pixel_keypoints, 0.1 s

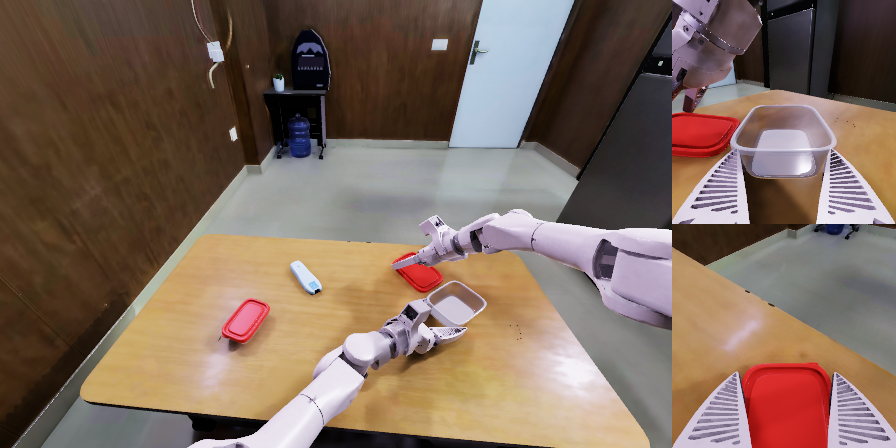R 250 123 942, -36 31 88, 83 -32 45, 113. L 307 259 769, 79 -6 61, 56 48 -68, 110. Base. Camera 680, 0 -81 -58

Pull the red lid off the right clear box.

R594543501556566498585542503 L582653499629662495589611504 B500500500
